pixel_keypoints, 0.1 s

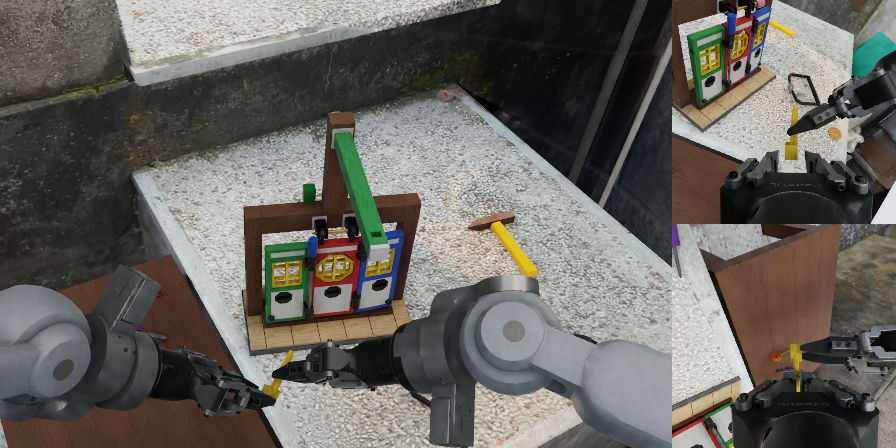R -64 176 828, -78 23 58, -62 -31 -72, 6. L -87 194 817, 59 31 75, 69 30 -66, 31. Camera 869, 7 -72 -69

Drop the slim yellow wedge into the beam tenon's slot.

R528709500451729498440724502 L356731513445767513419740509
